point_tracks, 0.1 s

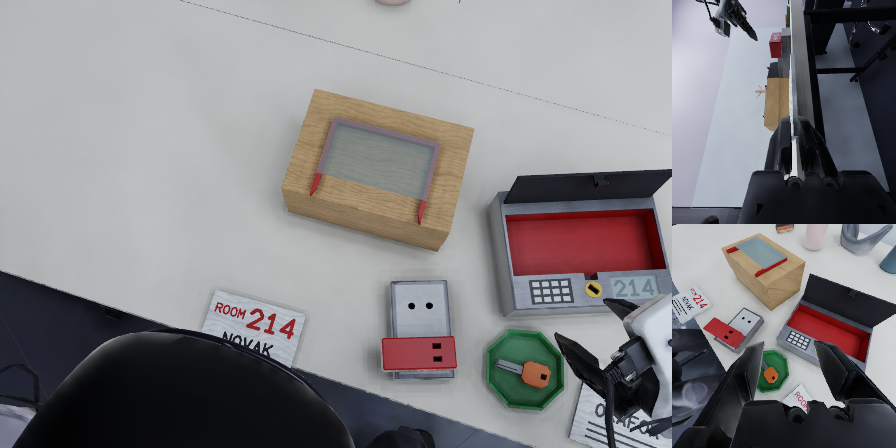R 223 90 539, -42 -44 80, 85 -49 17, 52. L -141 153 652, 91 -39 12, 1 30 95, 5. Camera 669, 0 -31 -95
0: (710.9, 420.1, 0.444)
1: (556.1, 347.5, 0.533)
2: (619.3, 305.1, 0.546)
10: (97.1, 415.1, 0.638)
11: (207.1, 368.1, 0.663)
12: (202.1, 366.3, 0.640)

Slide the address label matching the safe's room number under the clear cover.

0: (711.1, 420.2, 0.444)
1: (556.2, 347.6, 0.533)
2: (619.9, 304.9, 0.546)
10: (92.8, 414.8, 0.625)
11: (204.6, 366.8, 0.649)
12: (200.5, 365.1, 0.630)
